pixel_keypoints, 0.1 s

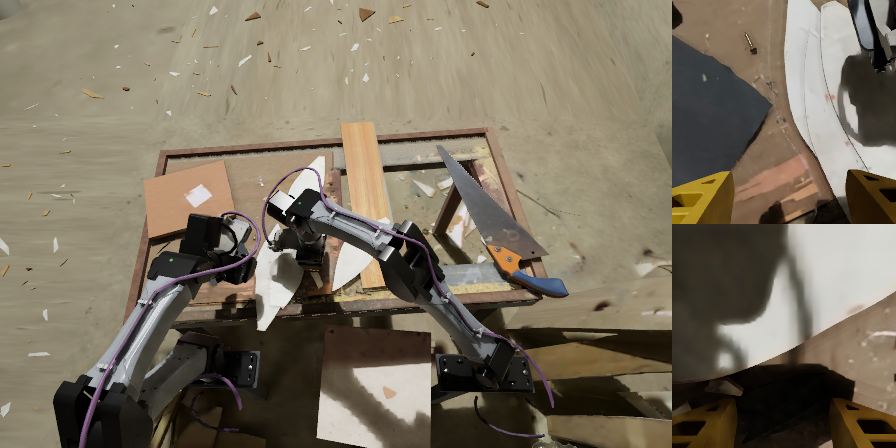R -59 83 998, 2 47 88, 9 -88 47, 41. L -230 86 888, 18 3 98, 94 30 -18, 51. Camera 922, -1 -49 -87

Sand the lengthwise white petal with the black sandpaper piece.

R474516502477562503480534499 L377561500415561501390549499
